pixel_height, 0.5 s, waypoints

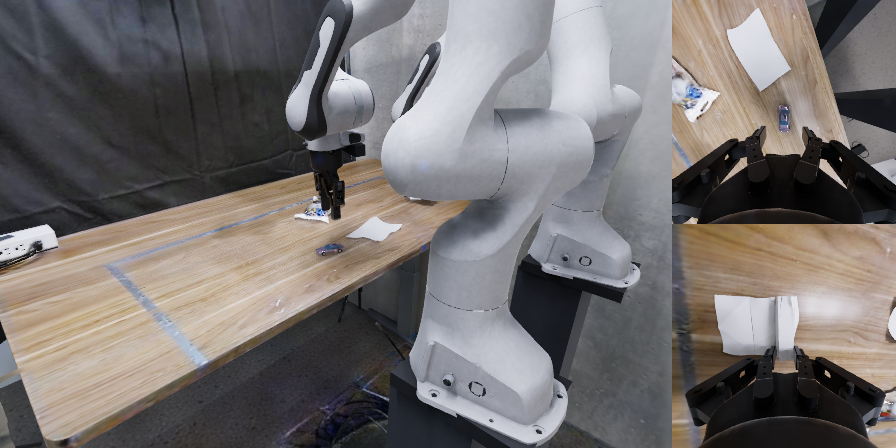R 250 431 1306, -8 99 -11, -60 -14 -79, 27. L -13 348 918, 7 100 5, 40 2 -92, 56. Camera 466, 0 39 92, 100 0 0

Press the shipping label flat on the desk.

R410193027501501500498 L328208125493503508499
